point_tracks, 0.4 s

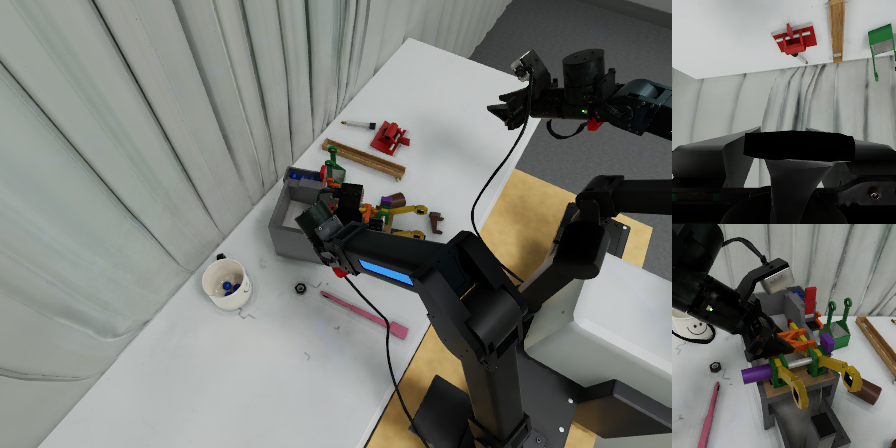R 350 -258 850, -58 -24 78, -72 58 -37, 45. L 46 -4 865, 26 -29 92, -96 -13 23, 57. Camera 874, -1 -52 -86
0: (554.9, 104.3, 0.757)
1: (507.0, 97.1, 0.862)
2: (489.6, 111.4, 0.838)
10: (343.8, 239.9, 0.754)
11: (340.0, 219.8, 0.873)
12: (374.2, 224.5, 0.856)

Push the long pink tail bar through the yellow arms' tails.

0: (554.8, 104.4, 0.757)
1: (506.9, 97.1, 0.862)
2: (489.5, 111.4, 0.838)
10: (347.7, 244.2, 0.707)
11: (342.4, 230.2, 0.831)
12: (378.8, 229.2, 0.811)
